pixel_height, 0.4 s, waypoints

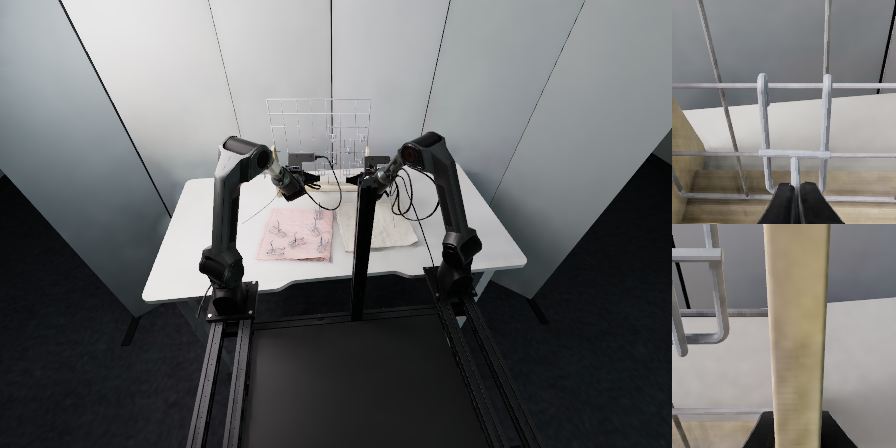R 121 692 980, 0 41 91, 100 -1 0, 11. L -140 653 936, -6 38 92, 100 2 5, 2. Camera 780, 0 70 72, 100 0 0

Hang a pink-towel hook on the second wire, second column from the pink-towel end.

R367176088500500500489 L295172121501495499498
